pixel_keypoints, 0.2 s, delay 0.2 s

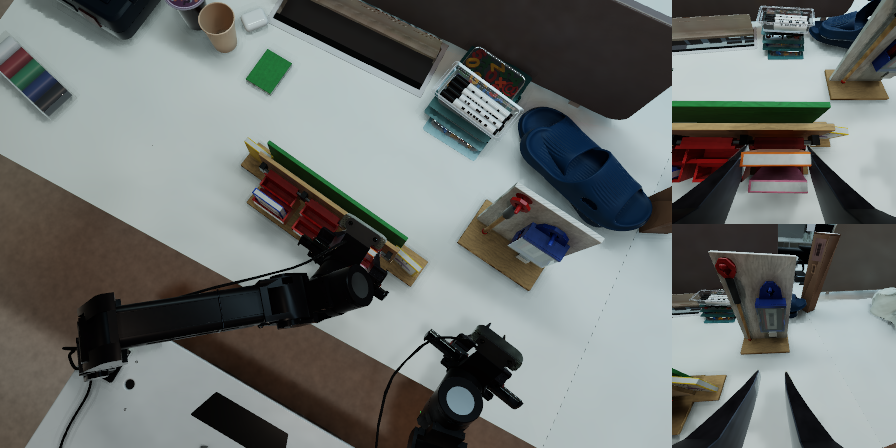R 255 179 907, 59 -60 54, 78 61 -17, 26. L 43 39 996, 43 -45 79, 81 57 -12, 63. Camera 1126, 0 -20 -98

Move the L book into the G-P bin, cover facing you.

R622749500646652499667676500 L496586492541550493509515492
